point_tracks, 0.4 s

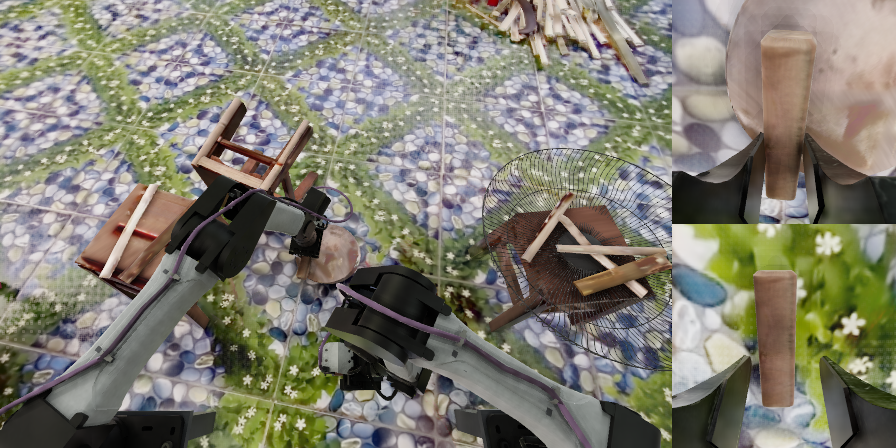R 55 343 748, -50 40 77, 0 -89 46, 56. L -83 89 893, 3 24 97, 98 16 -8, 29. Camera 875, 0 -47 -88
0: (389.6, 361.9, 0.656)
1: (359.0, 381.9, 0.730)
2: (357.9, 347.9, 0.765)
10: (301.5, 247.6, 0.776)
11: (315.7, 255.9, 0.891)
12: (299.2, 253.0, 0.895)

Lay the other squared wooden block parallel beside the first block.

0: (406.3, 354.1, 0.598)
1: (370.8, 379.9, 0.669)
2: (375.7, 340.2, 0.716)
10: (308.6, 242.8, 0.711)
11: (319.5, 252.9, 0.825)
12: (312.9, 250.1, 0.828)
